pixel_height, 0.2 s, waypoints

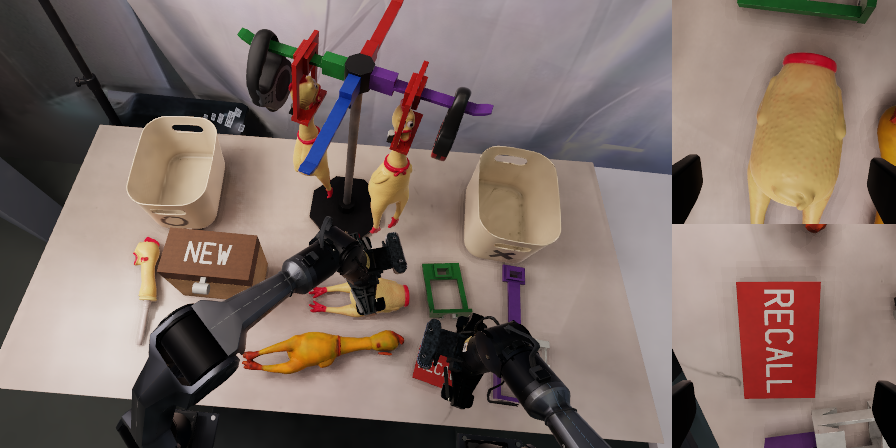R 246 794 97, -1 100 1, 35 -1 94, 100. L 91 790 258, 34 94 7, 17 2 -98, 100. Camera 902, 2 90 44, 100 -2 0

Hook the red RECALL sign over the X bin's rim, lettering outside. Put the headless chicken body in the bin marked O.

R455364108499499500500 L373283111498501500500
